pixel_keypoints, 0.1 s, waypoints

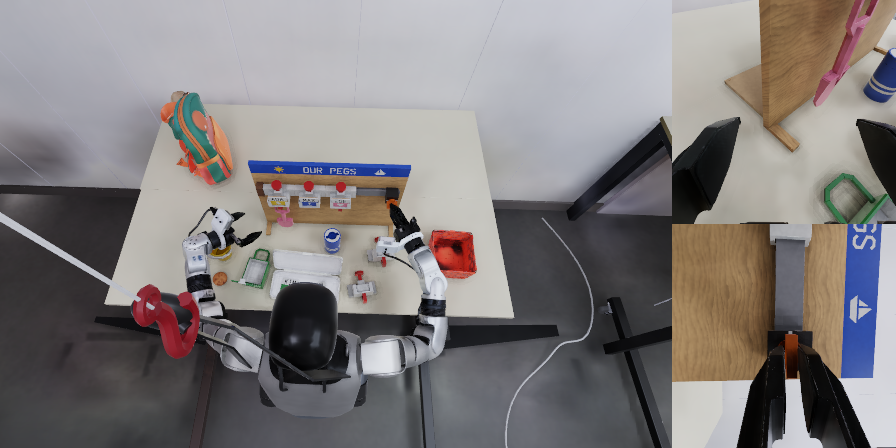R 151 -43 982, -42 -83 36, -2 -39 -92, 7. L -253 1 1081, 72 -37 59, 66 62 -42, 81. Camera 1069, 1 -46 -89

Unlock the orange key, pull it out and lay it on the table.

R580534497558478493560474501
